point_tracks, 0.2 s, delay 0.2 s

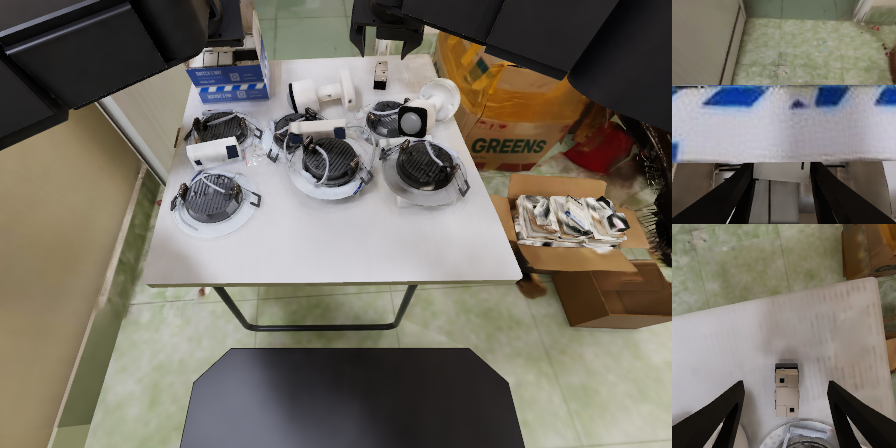R 83 -303 523, 5 18 98, 99 11 -7, 65. L -185 -302 483, -7 -23 97, 99 -9 5, 42. Base. Camera 360, 0 -50 -87
0: (392.8, -15.3, 0.405)
1: (359.1, 49.2, 0.526)
2: (407.8, 52.5, 0.520)
10: (192.0, 0.6, 0.366)
11: (240.7, 36.2, 0.484)
12: (202.2, 38.5, 0.481)
base: (0.000, 0.000, 0.000)

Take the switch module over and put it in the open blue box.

0: (392.7, -15.3, 0.405)
1: (358.9, 49.1, 0.526)
2: (408.0, 52.5, 0.520)
10: (190.1, 0.6, 0.366)
11: (226.1, 37.0, 0.483)
12: (213.5, 37.8, 0.482)
